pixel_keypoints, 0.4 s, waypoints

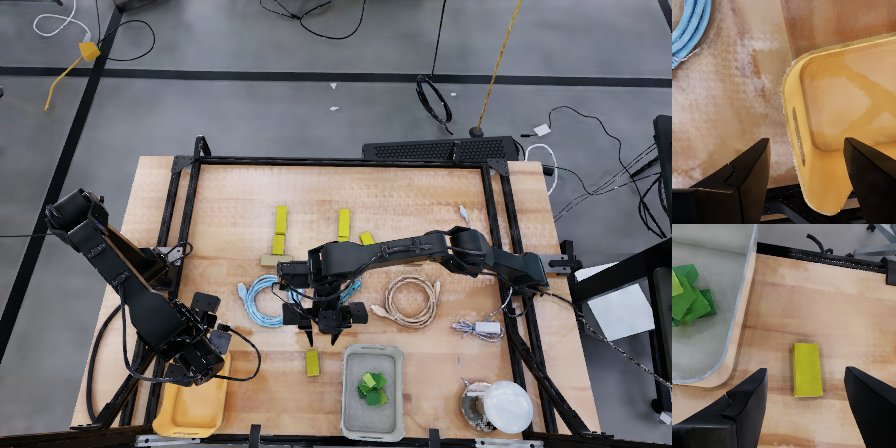R -30 258 899, -9 91 40, -98 -1 -20, 40. L -291 259 888, -2 40 92, -21 90 -39, 37. Camera 1043, 1 -41 -91

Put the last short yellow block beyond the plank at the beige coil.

R480620561489683558463685558 L351664500
